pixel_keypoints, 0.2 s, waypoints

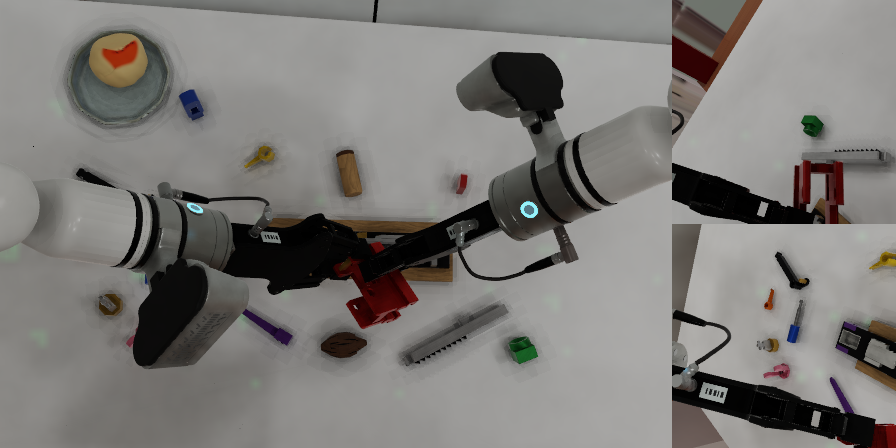R 45 37 789, -68 36 64, 64 -13 75, 28. L 9 31 790, 76 8 65, -56 59 58, 27. Camera 910, 0 -21 -98

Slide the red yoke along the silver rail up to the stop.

R655490500530570494570553506 L400539500498569497521535504
